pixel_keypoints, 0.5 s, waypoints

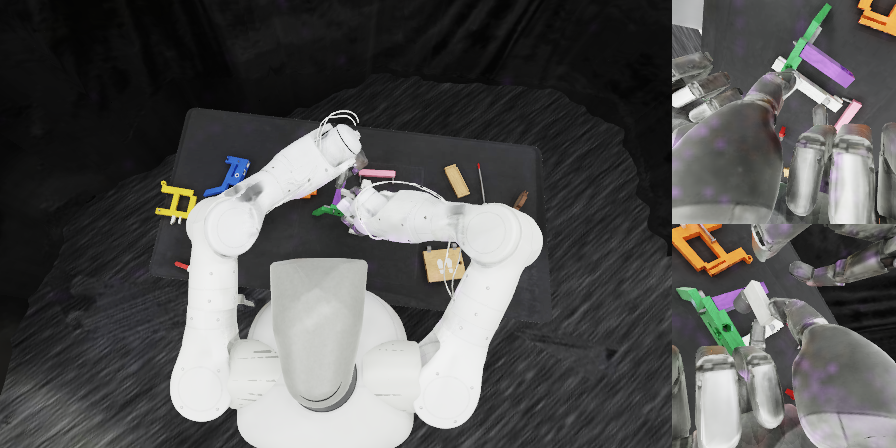R 50 -81 1179, -47 -57 67, -9 -73 -68, 14, tips -41 -84 195, -41 -105 196, -24 -78 98, -3 -82 92, 18 -87 80. L 18 -123 1160, -34 44 83, 51 -66 55, 35, tips -46 72 198, -46 116 198, -25 75 101, -5 78 96, 15 80 86. Camera 1288, -1 -30 -96

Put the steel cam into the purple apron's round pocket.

R540493500518461496517453504t500500500r500500500 L527413515513440511505455516l500500500
